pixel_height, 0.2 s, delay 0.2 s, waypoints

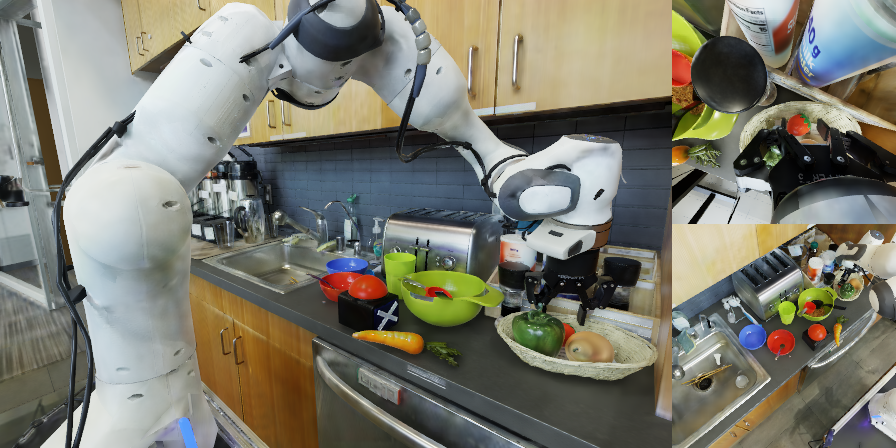R 423 315 583, 10 97 21, 94 -2 -34, 59. Camera 382, -1 19 98, 100 4 0

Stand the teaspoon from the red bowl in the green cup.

R542269164497483497499
